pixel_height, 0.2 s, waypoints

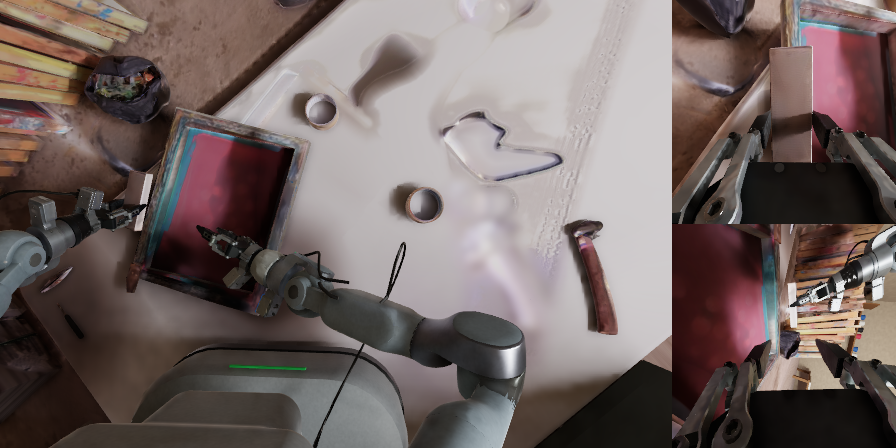R -350 923 26, -82 34 45, -36 -93 5, 64. L -568 992 92, 31 86 40, 94 -21 -28, 50. Camera 1147, -7 100 4, 100 7 0

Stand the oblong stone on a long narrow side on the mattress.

R209227221500500500501 L144205165504518497483
